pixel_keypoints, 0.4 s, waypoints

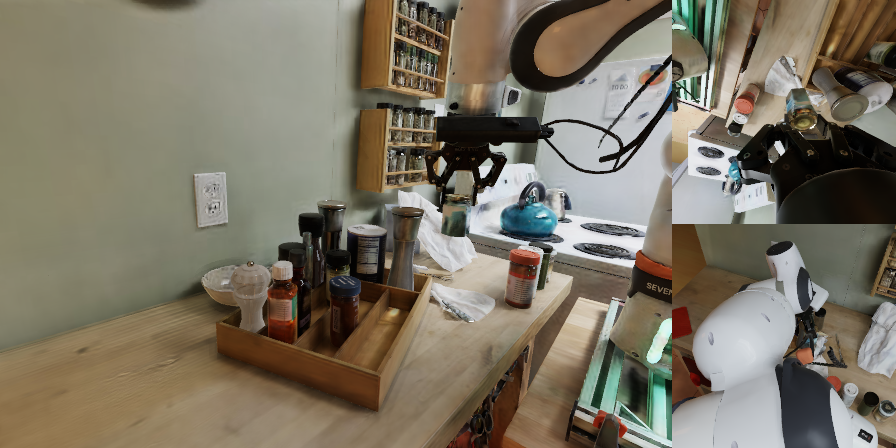R 238 -49 654, 5 85 52, -97 -7 22, 52. Camera 327, 3 -97 -24

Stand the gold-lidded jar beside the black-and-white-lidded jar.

R655391702659466682645462681
